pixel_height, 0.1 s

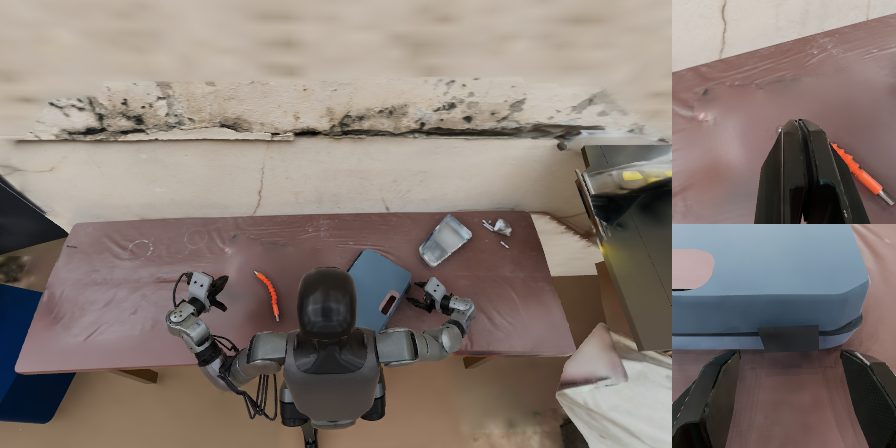R 271 1109 418, -73 48 49, 57 1 82, 54. L -294 952 393, 44 38 82, 88 -2 -47, 0. Camera 1139, 2 86 52, 100 -2 0

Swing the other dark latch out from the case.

R410291027499499500501 L225279186
